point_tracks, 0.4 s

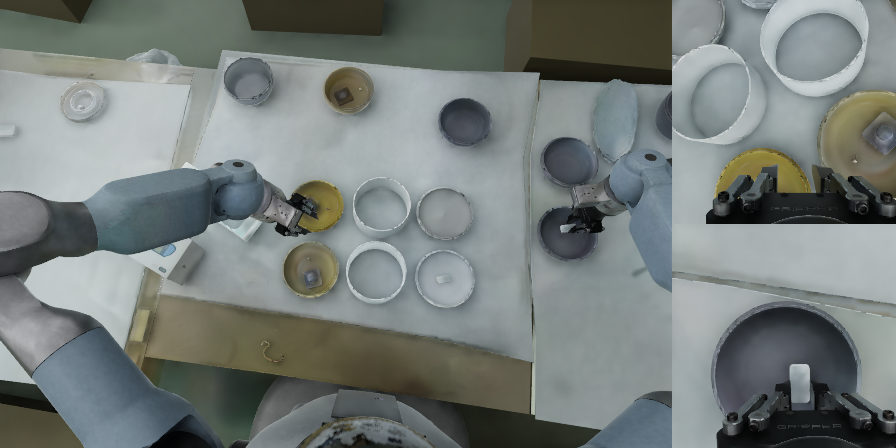R 572 8 1119, 5 32 95, -9 -94 32, 18. L -54 1 1060, 40 20 89, -48 88 1, 32. Camera 1132, -5 -30 -95
0: (593.6, 210.5, 1.005)
1: (572.0, 234.9, 1.112)
2: (567.9, 220.1, 1.125)
10: (286.8, 212.8, 0.953)
11: (307.0, 234.4, 1.060)
12: (317.9, 214.5, 1.060)

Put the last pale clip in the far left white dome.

0: (602.2, 202.6, 0.968)
1: (577.5, 224.4, 1.079)
2: (575.4, 216.4, 1.085)
10: (255.8, 212.5, 0.948)
11: (278.8, 235.1, 1.056)
12: (290.7, 213.4, 1.055)
